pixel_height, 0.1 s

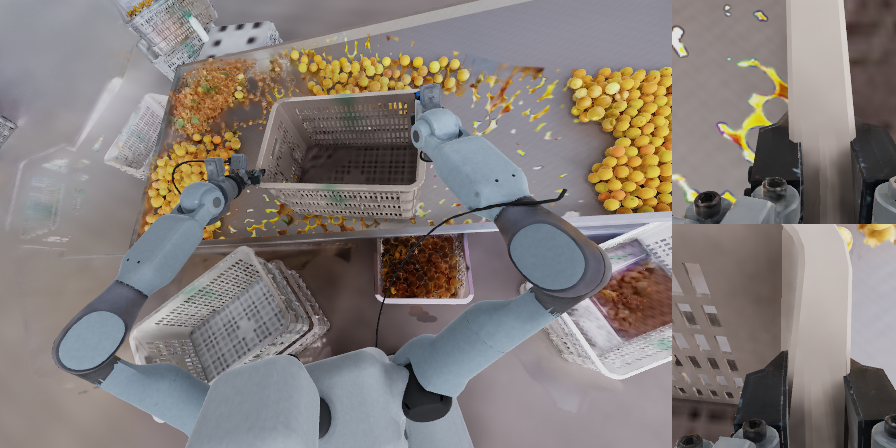R 80 776 629, 2 68 73, 100 -1 -1, 18. L -452 779 508, 12 72 69, 99 -1 -17, 13. Camera 1429, -23 91 34, 97 25 0

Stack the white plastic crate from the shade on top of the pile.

R425103687504500500482 L258164680503499499487
